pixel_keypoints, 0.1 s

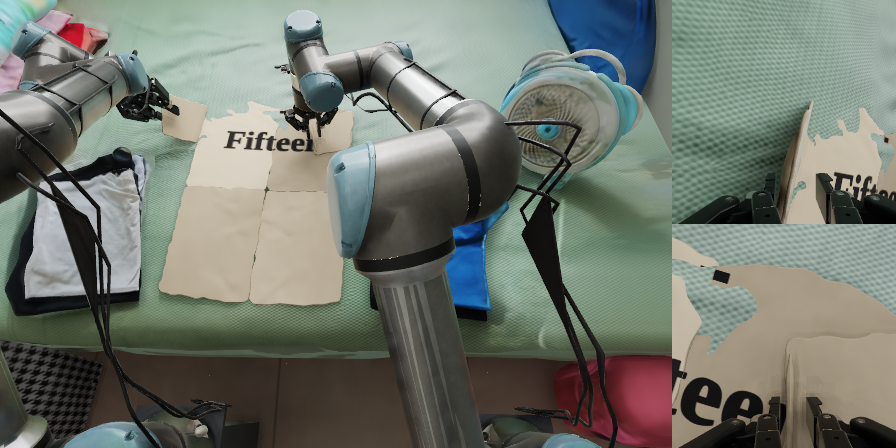R -60 -244 997, 2 44 90, 97 -22 9, 25. L -432 -285 978, 56 24 79, 79 -44 -42, 36. Camera 814, -1 -45 -89

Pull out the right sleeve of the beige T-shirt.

R473317503467370502487364502 L289301500341329502330345498
